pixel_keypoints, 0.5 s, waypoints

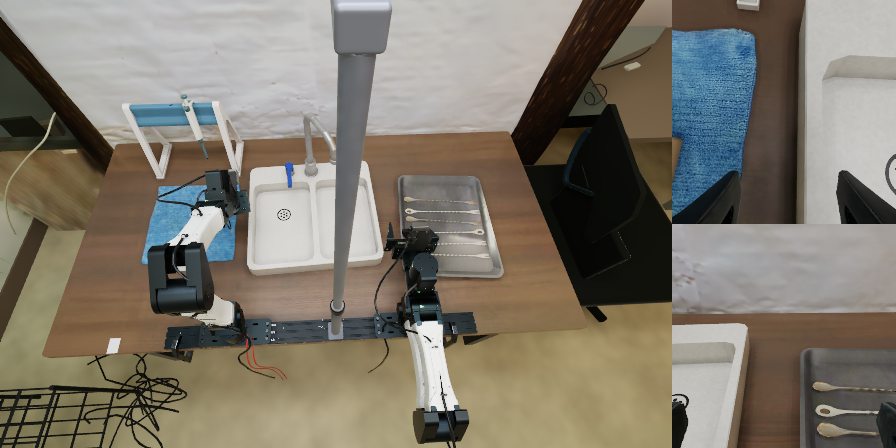R 203 8 927, -3 -82 57, 100 -1 3, 95. L -309 -74 1031, -3 -18 98, 99 -14 0, 48. Camera 999, 1 -48 -88

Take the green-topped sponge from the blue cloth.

R578560500 L350530453383499448348501447
